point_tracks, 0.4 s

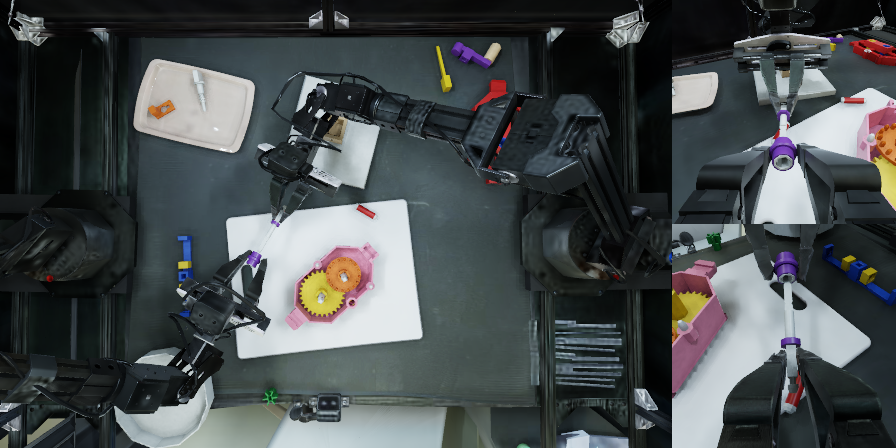R -102 -15 634, -43 85 30, -89 -46 5, 7. L -142 62 609, 41 -80 44, 89 46 0, 21. Camera 701, 1 -3 -100
0: (306.2, 155.2, 0.597)
1: (286.2, 219.2, 0.633)
2: (273.3, 212.4, 0.634)
10: (215.7, 323.4, 0.556)
11: (265.2, 265.3, 0.610)
12: (244.1, 254.4, 0.609)

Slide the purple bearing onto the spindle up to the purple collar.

0: (306.4, 155.3, 0.597)
1: (284.6, 218.4, 0.633)
2: (274.9, 213.3, 0.634)
10: (218.2, 318.8, 0.557)
11: (261.2, 258.0, 0.611)
12: (250.9, 252.9, 0.611)
